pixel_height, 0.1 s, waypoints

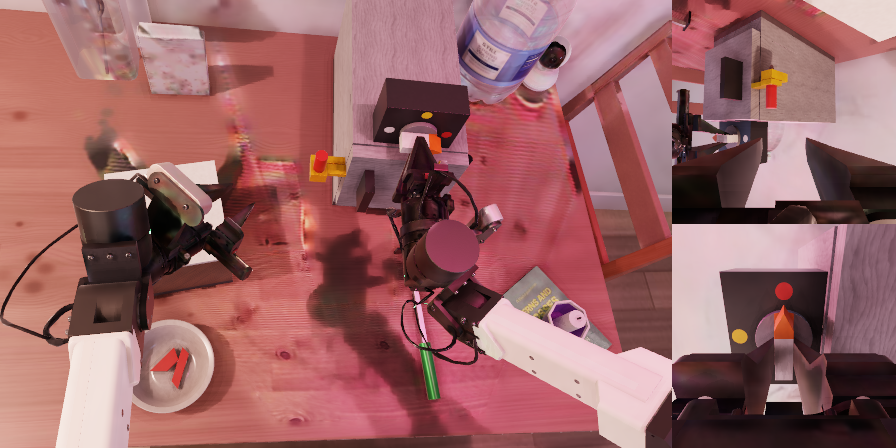R 201 607 382, 0 0 100, 0 100 0, 14. L -32 615 290, 59 43 69, -76 1 65, 36. Camera 847, 14 91 39, 99 -15 0

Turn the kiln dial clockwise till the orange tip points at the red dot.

R419146240500500501522 L236200232500500500501
